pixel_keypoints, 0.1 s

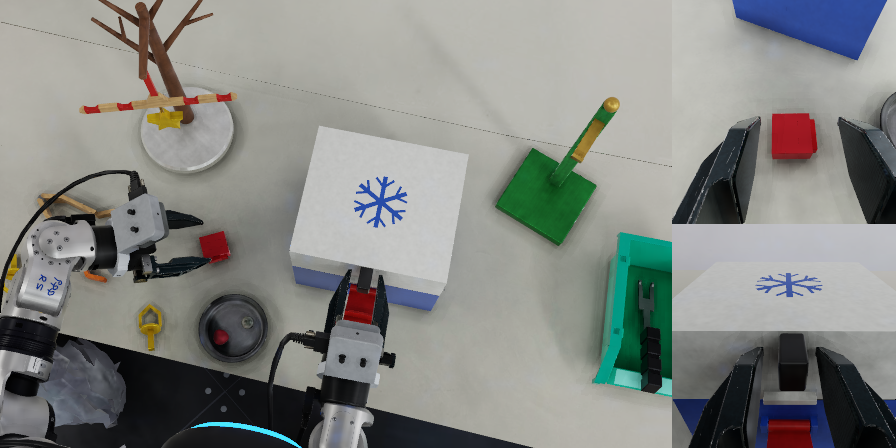R 29 64 831, 18 -91 36, 98 18 -4, 29. L -166 21 932, 84 -4 54, 25 91 -32, 44. Camera 946, 0 -31 -95

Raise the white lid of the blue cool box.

R507755502504582502553596501 L262535500367567499357487501
